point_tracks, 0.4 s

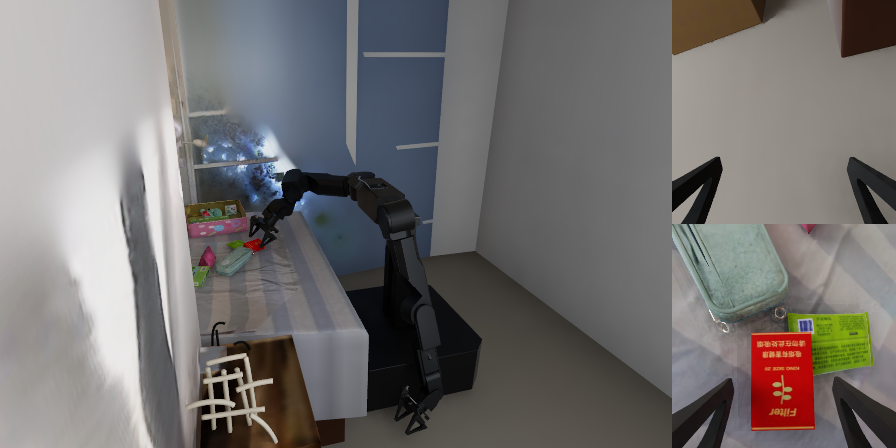R -345 70 1838, -57 81 13, -68 -55 48, 77. L 251 755 1591, -71 69 -16, -25 -4 97, 99. Base. Camera 796, 0 -93 -37
0: (271.7, 217.7, 1.823)
1: (263.2, 246.6, 1.815)
2: (250.0, 233.9, 1.862)
10: (424.3, 400.8, 1.610)
11: (396.5, 417.3, 1.649)
12: (409.4, 433.0, 1.533)
base: (0.000, 0.000, 0.000)

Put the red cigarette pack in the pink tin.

0: (270.4, 219.9, 1.824)
1: (262.0, 248.9, 1.816)
2: (248.8, 236.1, 1.863)
10: (424.3, 400.7, 1.610)
11: (396.6, 417.3, 1.649)
12: (409.5, 433.0, 1.533)
